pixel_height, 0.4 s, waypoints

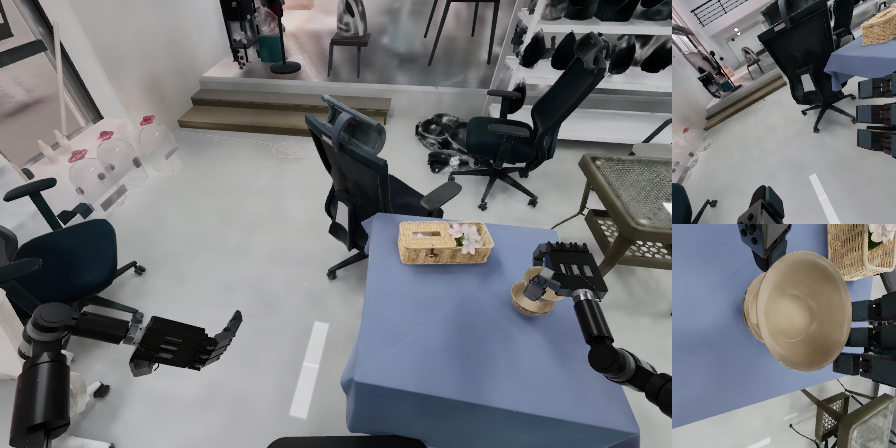R 570 799 546, 4 100 3, -77 5 -64, 76, tips -107 -44 143, -141 -150 131, -115 -168 129, -80 -175 129. L -420 789 424, -30 35 89, 95 6 30, 114, tips -111 41 144, -161 174 130, -136 197 129, -109 216 121. Base. Camera 933, -2 70 71, 100 3 0

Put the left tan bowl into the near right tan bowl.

R533288111498499500498t500500500m500500500r500501500 L188325144500500500500m501499500r501499500 B500500500
